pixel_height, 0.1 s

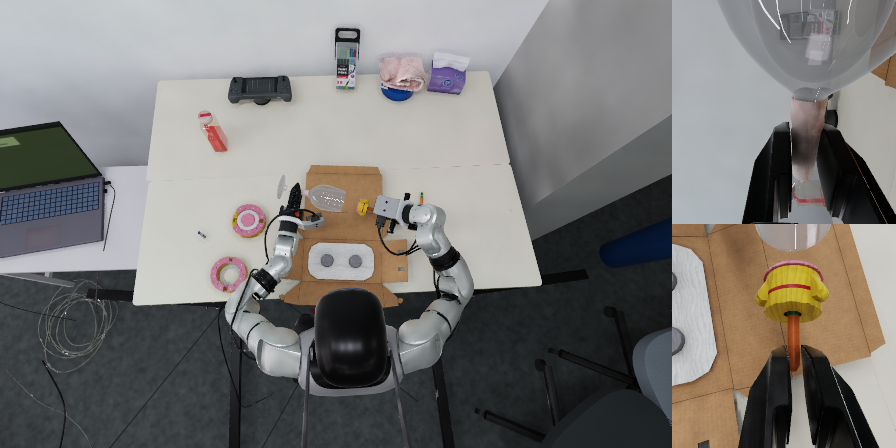R 117 864 317, -59 72 35, 25 -25 94, 7. L -104 868 383, 18 0 98, -1 100 0, 14. Camera 1016, 0 95 31, 100 0 0

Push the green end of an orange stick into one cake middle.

R390216147498504502493 L292188150503501508486
